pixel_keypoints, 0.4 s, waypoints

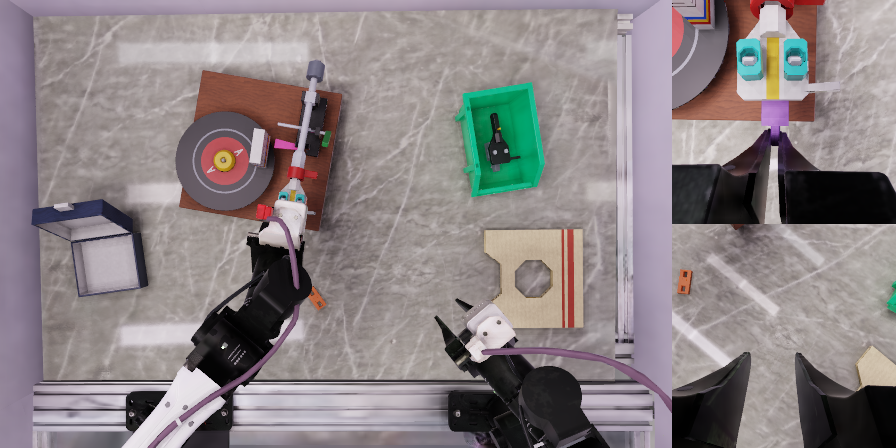R 172 134 667, -53 -63 57, 76 -64 0, 37. L -78 16 729, 13 -73 67, 99 16 -2, 6. Camera 856, -1 0 -100

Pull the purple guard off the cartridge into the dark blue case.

R674732500599652500630614500 L433633503456541504443538503
